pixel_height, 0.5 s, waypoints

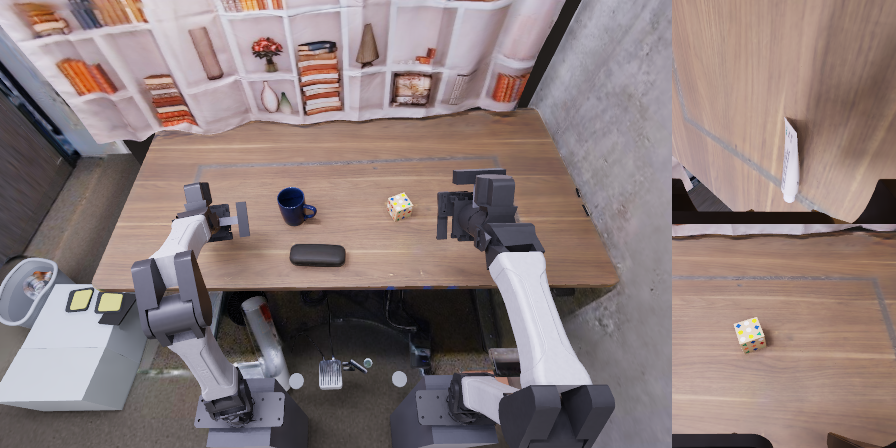R 254 678 445, -2 66 75, 100 0 3, 74. L -411 820 556, -21 82 54, 11 57 -82, 46. Camera 913, -2 83 56, 100 3 0

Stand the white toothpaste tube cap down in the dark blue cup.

R457227235 L212229020497498500501
